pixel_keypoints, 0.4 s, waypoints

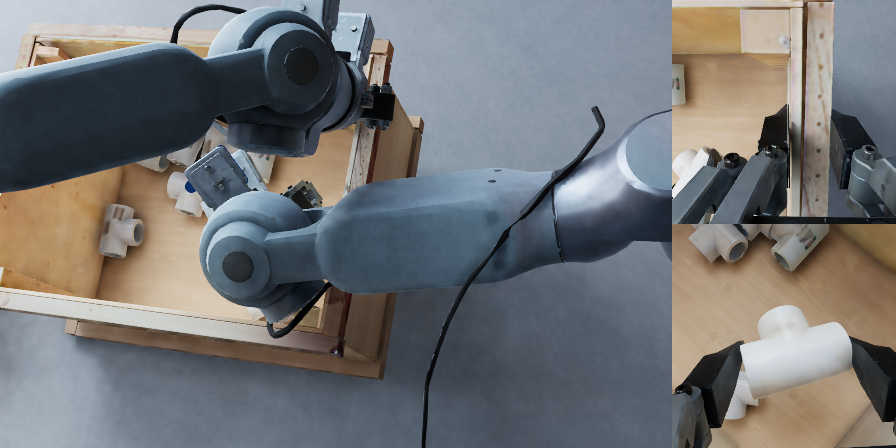R -66 -8 1168, 0 -9 100, 82 -58 -6, 66. L 37 -108 1060, 29 1 96, 95 9 -29, 20. Camera 1330, 0 -22 -98

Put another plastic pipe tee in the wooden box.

R443497538437506534470476535 L503318500546341503528340497
